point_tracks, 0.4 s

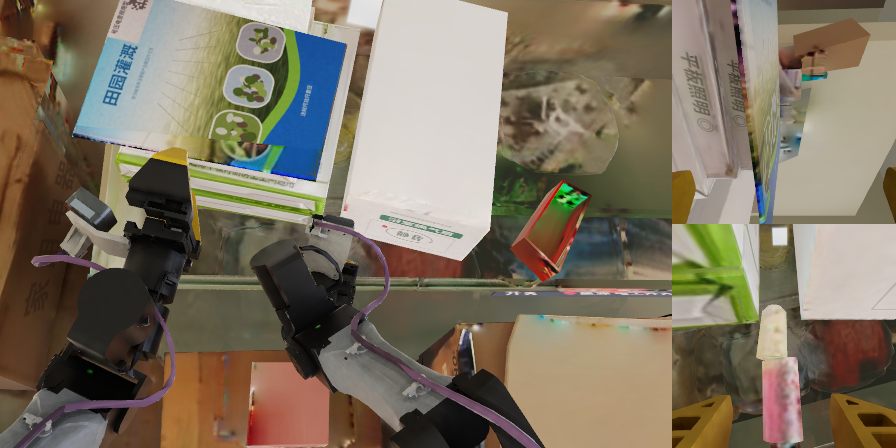R -20 52 887, 8 -39 92, 97 23 2, 46. L -169 -47 678, 17 -90 40, 12 -39 -91, 93. Camera 856, 11 -37 -92
0: (312.3, 303.4, 0.777)
1: (299.2, 255.2, 0.887)
2: (344.3, 265.9, 0.888)
10: (148.2, 284.3, 0.629)
11: (174.7, 155.2, 0.627)
12: (185.8, 202.5, 0.729)

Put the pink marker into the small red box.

0: (311.5, 308.6, 0.762)
1: (314.1, 263.2, 0.872)
2: (328.4, 266.5, 0.873)
10: (148.7, 284.8, 0.631)
11: (175.2, 156.0, 0.628)
12: (186.0, 203.5, 0.731)
